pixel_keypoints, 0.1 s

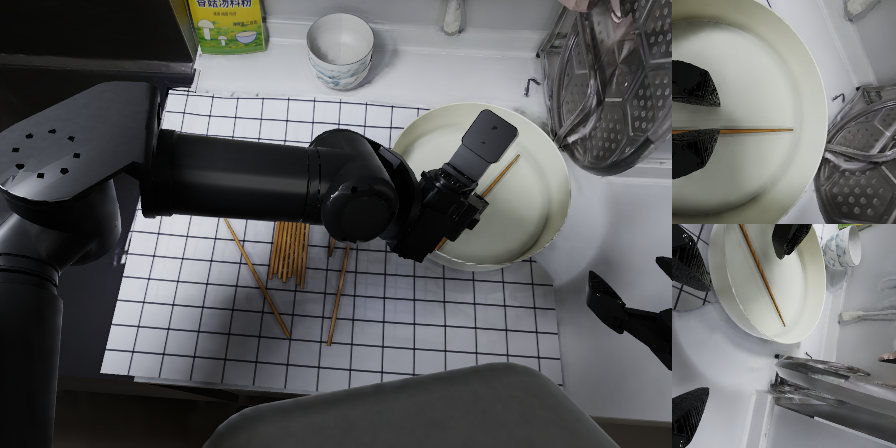R 387 53 672, -15 -53 83, 98 -19 5, 92. L 199 -49 755, 44 -17 88, 75 62 -25, 21. Camera 771, 0 -38 -93

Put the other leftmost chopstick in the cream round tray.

L588454464626462463604431467
